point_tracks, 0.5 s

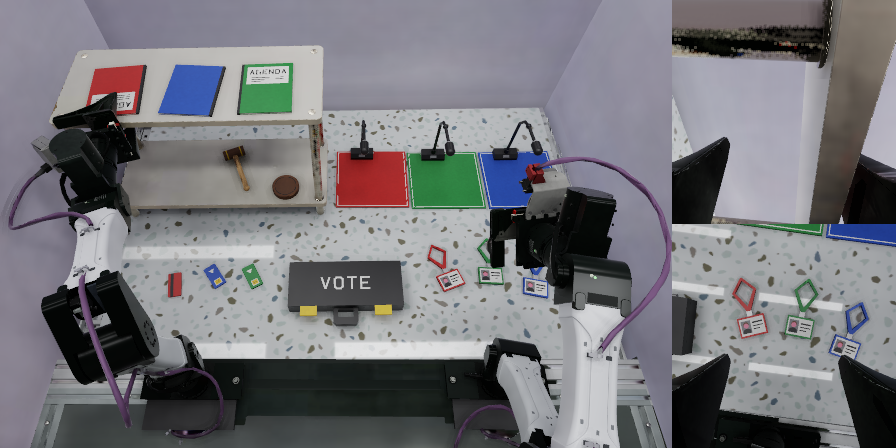R 322 32 810, -8 -30 95, 99 -13 4, 87. L -421 -213 879, -27 -78 56, -4 -57 -82, 81. Camera 964, -2 -49 -87
0: (550.9, 268.0, 0.696)
1: (486.4, 245.4, 0.808)
2: (544.3, 237.8, 0.813)
10: (119.7, 157.5, 0.811)
11: (107.9, 93.3, 0.837)
12: (130.6, 133.6, 0.920)

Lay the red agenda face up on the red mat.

0: (550.9, 267.9, 0.697)
1: (486.4, 245.4, 0.808)
2: (544.2, 237.8, 0.813)
10: (122.0, 159.8, 0.814)
11: (110.5, 96.3, 0.841)
12: (133.0, 136.0, 0.923)
